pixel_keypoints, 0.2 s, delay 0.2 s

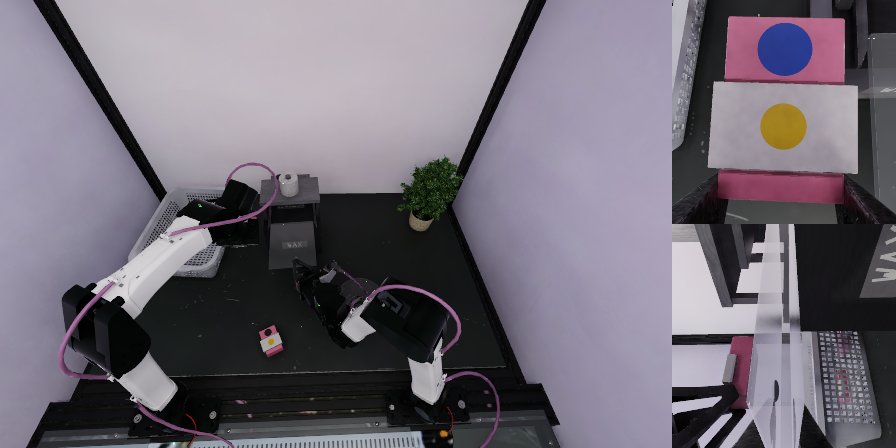R -113 113 821, -54 -65 54, -3 65 76, 8. L -255 36 804, -8 18 98, 100 -4 9, 46. Camera 847, 2 -65 -76

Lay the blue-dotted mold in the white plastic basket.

R482608500460556504461562496 L379507527404515522384516526
